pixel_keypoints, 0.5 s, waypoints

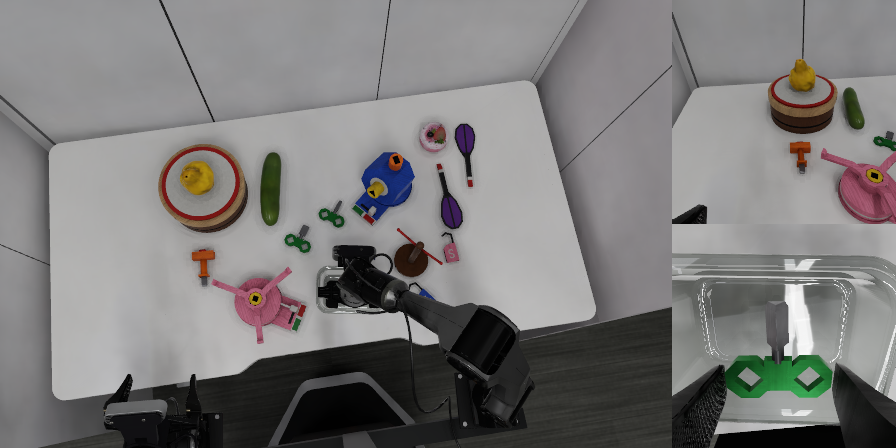R 35 156 1204, -3 27 96, 100 1 2, 62. L -298 270 967, -4 -66 75, 100 3 8, 100. Camera 1257, 0 -27 -96

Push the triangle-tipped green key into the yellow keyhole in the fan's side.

R519591475498604477531604478
